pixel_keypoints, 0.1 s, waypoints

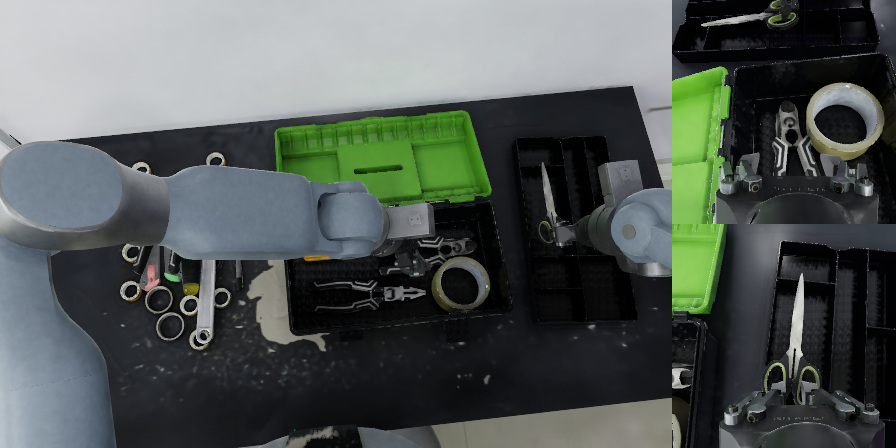R 383 17 981, -3 5 100, 99 -12 4, 17. L 160 37 983, 49 14 86, 5 98 -19, 69. Camera 1014, 0 -30 -95

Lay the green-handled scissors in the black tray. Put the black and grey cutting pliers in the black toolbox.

R752511500713515500724512500 L562507442593564447589480449
